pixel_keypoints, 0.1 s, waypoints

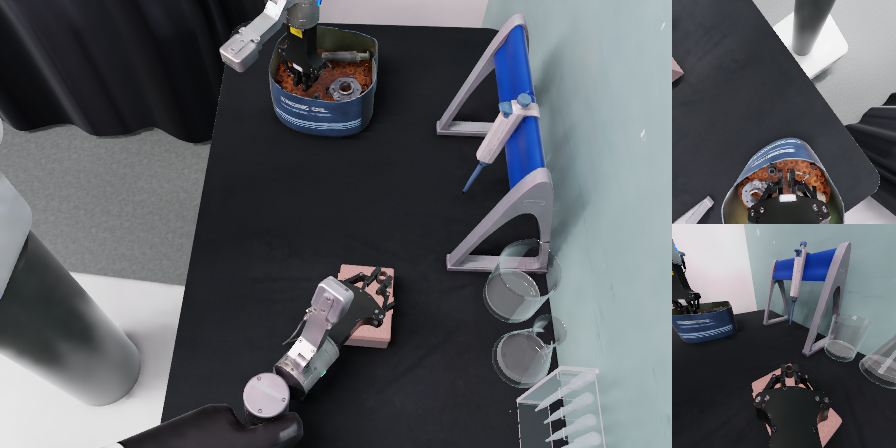R 67 86 888, 62 -60 51, 78 55 -31, 15. L -60 -253 1029, -4 53 85, -78 -54 31, 13. Camera 888, 0 -48 -88

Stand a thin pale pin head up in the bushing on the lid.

R495663498538578497548589502 L465211507460287506471297508
